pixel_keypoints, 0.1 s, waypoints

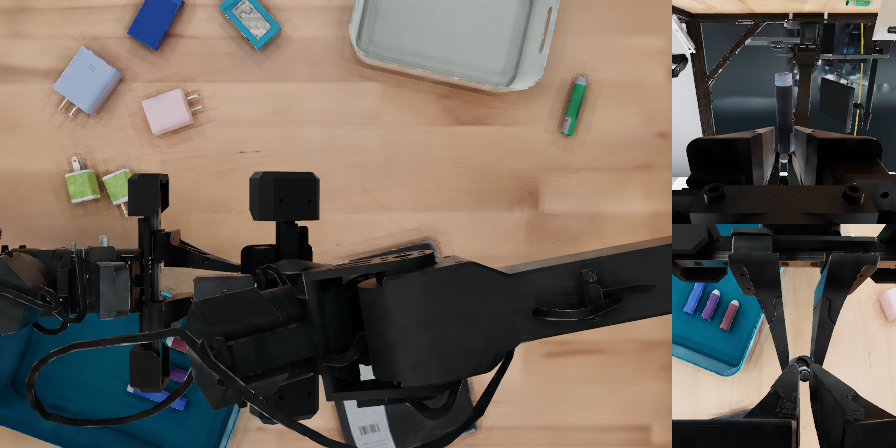R -72 51 656, -49 -4 87, 0 -100 -5, 6. L -87 49 690, 100 0 4, 0 -100 -4, 14. Camera 858, 1 4 -100

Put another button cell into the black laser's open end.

R477620503409609502410574502 L262585497401569500401602499
